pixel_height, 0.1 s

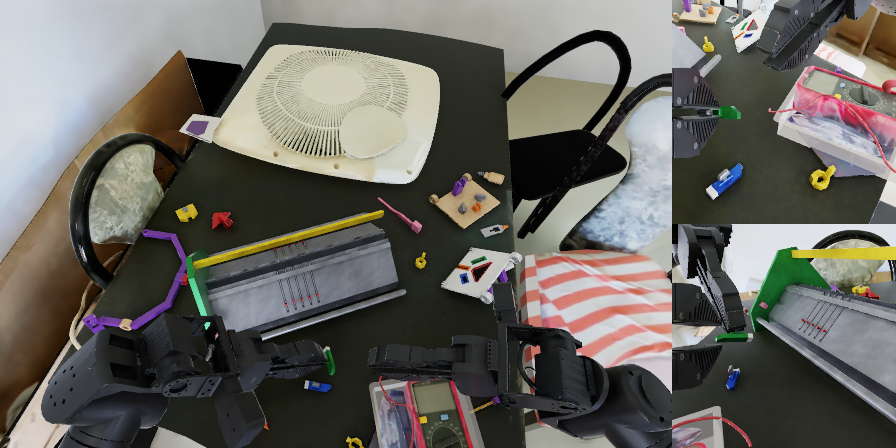R 68 620 168, -89 44 16, 40 89 -20, 18. L -32 649 183, 71 66 25, -53 73 -43, 7. Camera 750, 0 82 58, 100 0 0

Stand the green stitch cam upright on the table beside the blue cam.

R377372125515489494499 L313364093506512515493
